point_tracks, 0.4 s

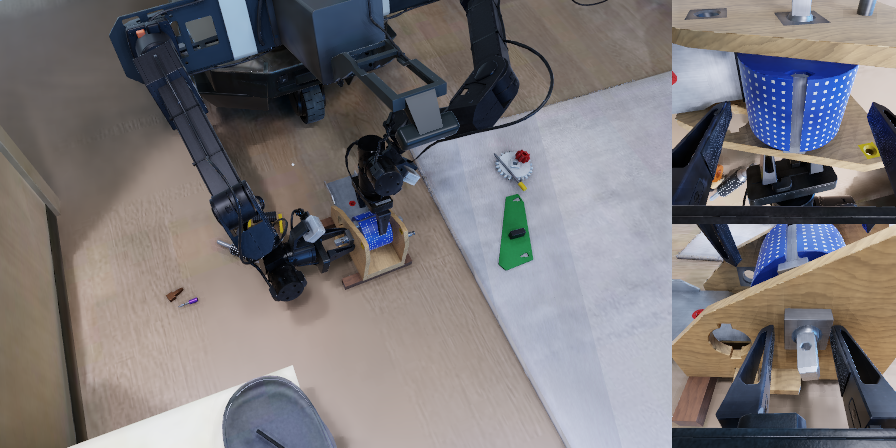R 20 33 1187, 91 -25 34, 39 78 -48, 40. L 83 -17 1172, 6 72 70, 38 63 -68, 92. Camera 1129, 0 -52 -86
0: (294.8, 253.2, 1.146)
1: (339.9, 228.3, 1.201)
2: (350.6, 249.7, 1.173)
10: (372.7, 173.4, 1.088)
11: (385.0, 232.2, 1.134)
12: (363.1, 200.9, 1.209)

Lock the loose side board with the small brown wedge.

0: (275.2, 258.4, 1.131)
1: (321.9, 233.3, 1.186)
2: (332.1, 256.0, 1.159)
10: (379.9, 150.7, 1.053)
11: (393.1, 212.1, 1.100)
12: (370.5, 180.2, 1.176)
